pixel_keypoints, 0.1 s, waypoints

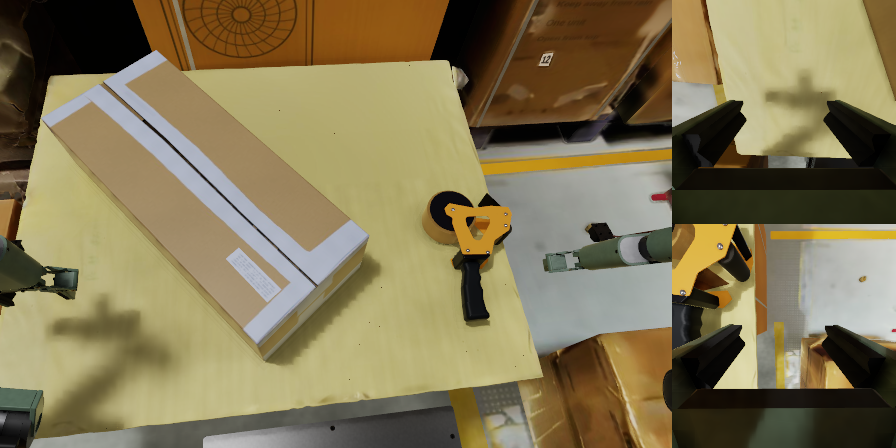R 430 72 845, -11 19 98, 99 -8 13, 75. L -468 116 729, -8 42 90, 99 -10 13, 75. Camera 860, 7 -44 -89

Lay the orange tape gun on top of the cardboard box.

R755540487
